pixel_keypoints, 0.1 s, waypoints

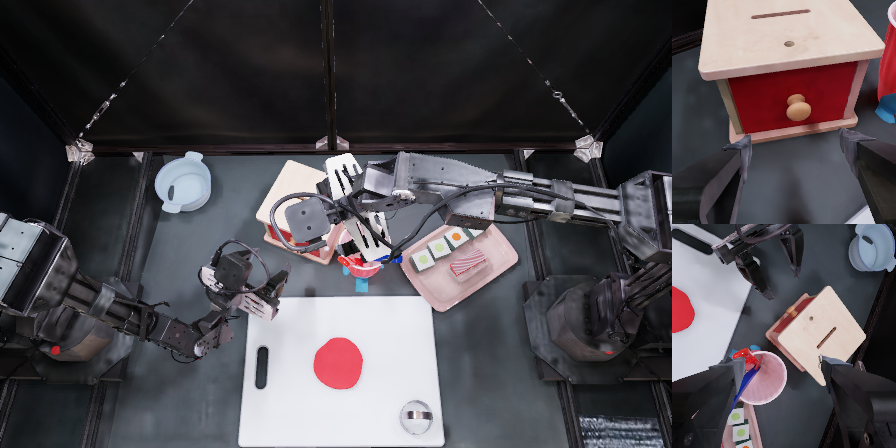R -6 -1 743, -38 26 89, -37 -92 11, 59. L -126 71 918, 50 -56 66, 85 46 -24, 59. Camera 937, -2 -45 -89

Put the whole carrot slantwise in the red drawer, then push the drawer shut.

R531465501506537500487463500 L384629480444581481408548482
